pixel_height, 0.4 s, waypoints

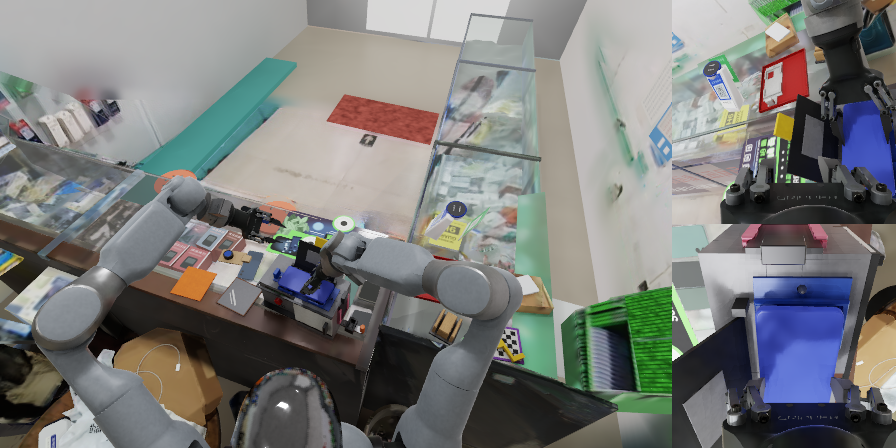R -87 963 618, -44 87 23, -43 2 -90, 66. L -155 802 686, 73 66 18, -23 49 -84, 44. Camera 1154, 0 74 67, 100 -1 0

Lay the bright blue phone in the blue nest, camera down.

R307286180499500500475 L282234351500500500501
